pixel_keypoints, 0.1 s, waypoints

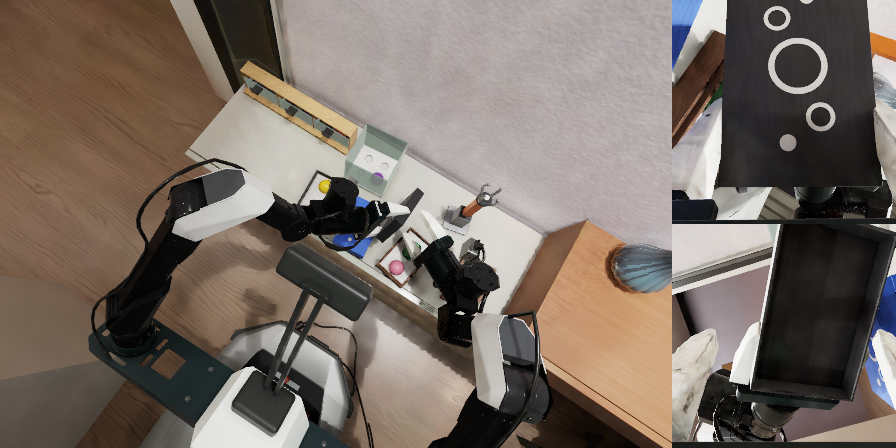R 180 6 785, -44 -83 35, -18 47 87, 101. L 132 -8 797, 88 -2 48, 41 -49 -77, 86. Camera 888, 0 -25 -97

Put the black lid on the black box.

R591568540551505514563506528 L470508377529494431497499420
